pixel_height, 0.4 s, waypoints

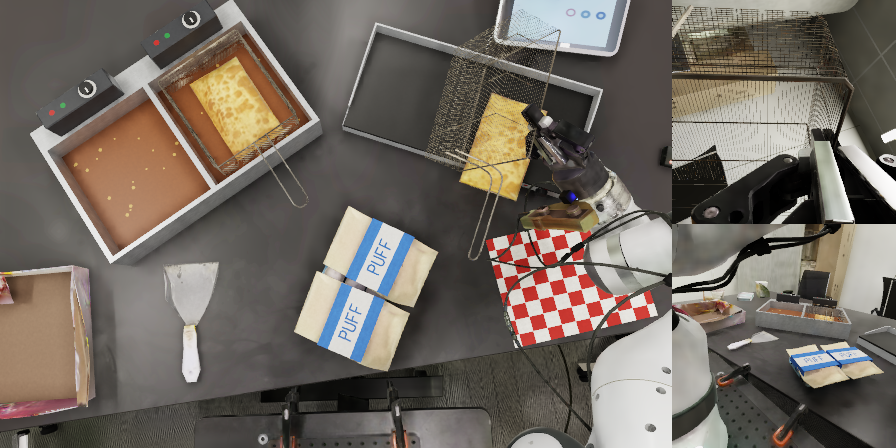R 275 770 277, -66 -39 64, 39 -91 -15, 5. Camera 1072, -5 99 13, 100 5 0

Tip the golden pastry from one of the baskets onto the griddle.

R516112298496500500496
